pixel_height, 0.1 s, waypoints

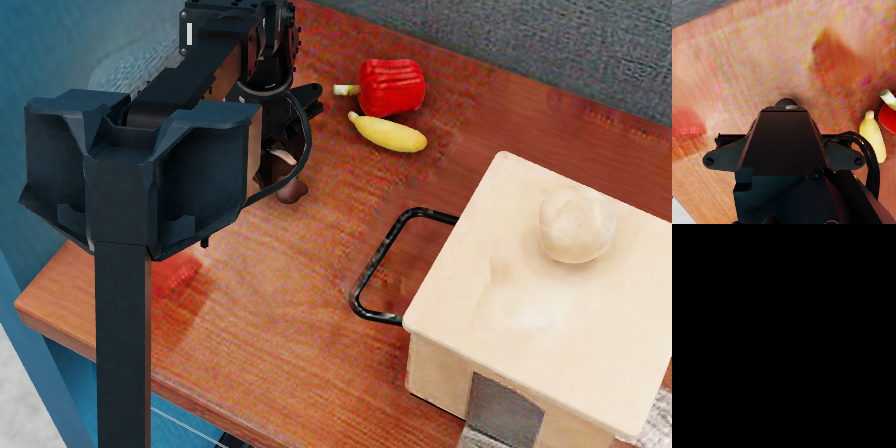R -51 601 502, -1 100 3, 74 -2 67, 22. Camera 627, 0 80 59, 100 0 0

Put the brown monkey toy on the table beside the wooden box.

R267164063501500500492
